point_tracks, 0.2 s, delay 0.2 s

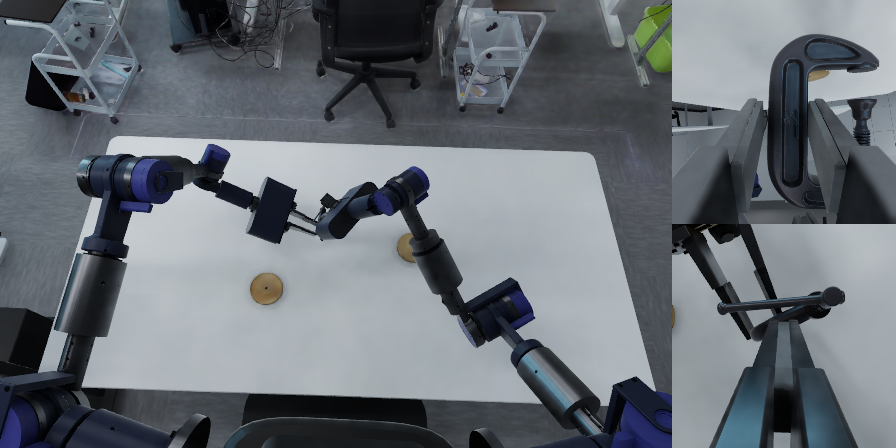R -26 -18 1178, -41 9 91, 63 -70 35, 0. L -62 11 1244, 85 37 36, 25 -91 33, 23. Camera 1236, 1 -44 -90
0: (345.8, 212.1, 1.069)
1: (323.6, 219.9, 1.175)
2: (328.5, 214.5, 1.182)
10: (273.2, 211.3, 1.200)
11: (315.2, 221.0, 1.251)
12: (311.0, 235.3, 1.237)

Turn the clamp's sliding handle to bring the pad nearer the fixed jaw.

0: (344.4, 211.8, 1.069)
1: (322.3, 219.6, 1.175)
2: (327.2, 214.3, 1.182)
10: (273.3, 210.6, 1.200)
11: (314.2, 223.9, 1.247)
12: (312.2, 230.7, 1.241)
